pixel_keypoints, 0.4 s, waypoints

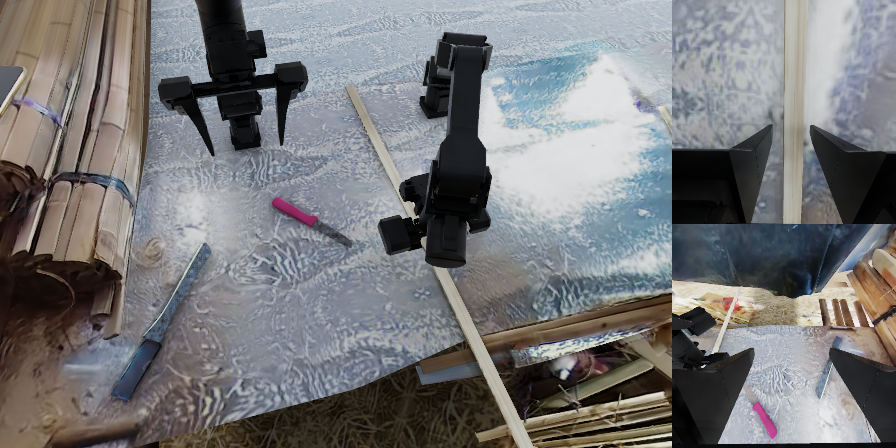R -119 -109 599, 18 98 5, -97 19 -17, 86. L 167 30 839, -2 40 92, 96 -24 12, 42. Camera 690, 0 -62 -78

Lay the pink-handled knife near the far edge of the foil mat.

R394243500450369500371388500 L608452464610495467574509465
